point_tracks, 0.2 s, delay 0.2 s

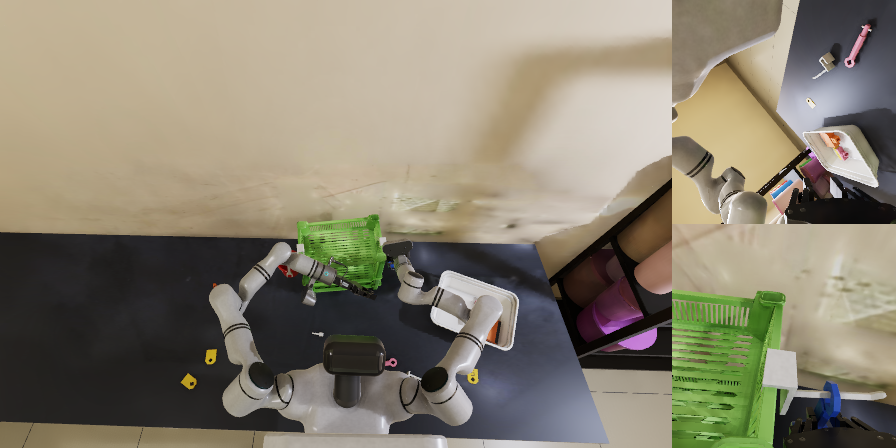R 233 106 1359, 2 -24 97, 98 -19 -7, 23. L 112 229 1146, 90 42 14, -11 -11 99, 28. Camera 1422, -1 -54 -84
0: (401.1, 262.3, 1.242)
1: (390.8, 252.6, 1.360)
2: (401.7, 250.5, 1.357)
10: (337.4, 279.8, 1.129)
11: (369.0, 292.2, 1.169)
12: (372.0, 296.7, 1.122)

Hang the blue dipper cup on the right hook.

0: (401.8, 263.4, 1.230)
1: (391.3, 253.5, 1.348)
2: (402.5, 251.3, 1.345)
10: (337.4, 279.8, 1.128)
11: (368.9, 292.2, 1.170)
12: (372.0, 296.8, 1.122)
